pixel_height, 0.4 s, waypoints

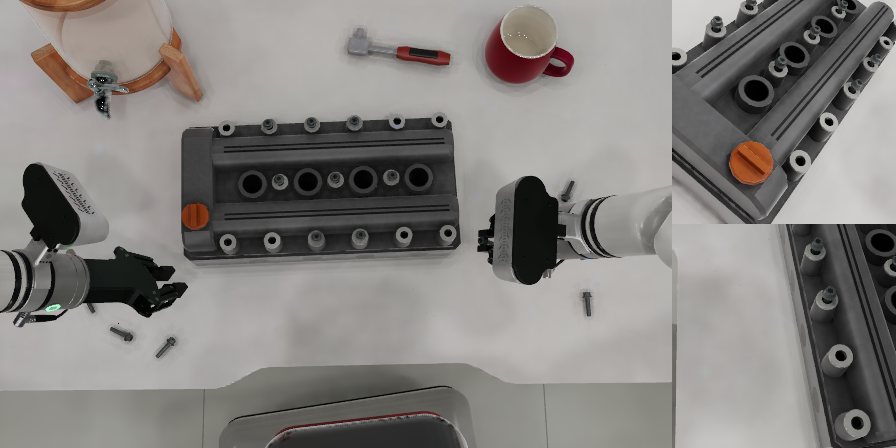R 186 849 149, -34 94 10, 8 -8 99, 12. L -197 834 98, 52 85 9, 61 -30 -73, 22. Camera 972, 0 98 20, 100 0 0

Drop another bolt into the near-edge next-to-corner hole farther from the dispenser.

R451234134504514528488 L148337097482504524501
